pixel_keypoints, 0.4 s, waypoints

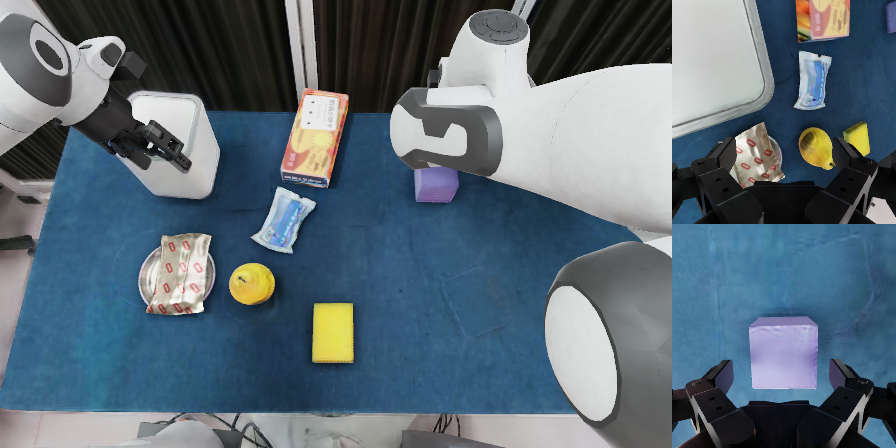R 192 -115 861, 0 37 93, 100 1 -1, 85. L -267 -93 737, 39 45 81, 87 11 -48, 85. Camera 865, 0 -36 -93

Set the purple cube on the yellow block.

R613382570573429561626430561 L271340500355415498307409501
